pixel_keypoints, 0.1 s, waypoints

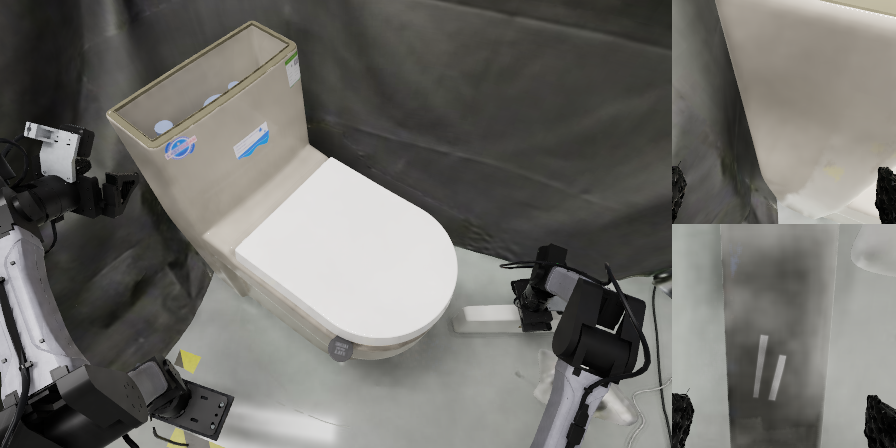R 492 229 1057, 17 48 86, 2 87 -49, 85. L -378 -85 676, 26 -42 87, 95 27 -15, 94. Camera 1156, 2 -50 -86

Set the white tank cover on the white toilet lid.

R700611515685607512694661517
